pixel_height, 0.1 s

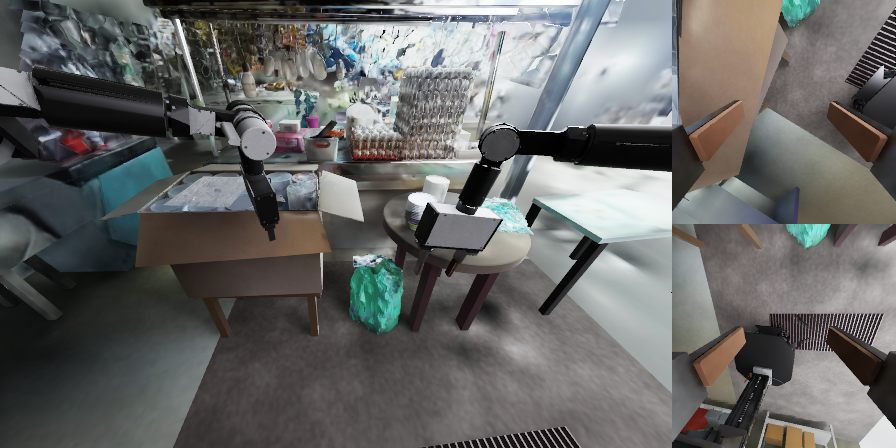R 230 391 390, -15 99 -1, 99 15 7, 74. L -190 352 518, -7 97 23, 47 23 -85, 74. Base. Camera 450, 0 55 83, 100 0 0

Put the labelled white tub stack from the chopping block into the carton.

R434270059 L300239081495519496500 B500500500
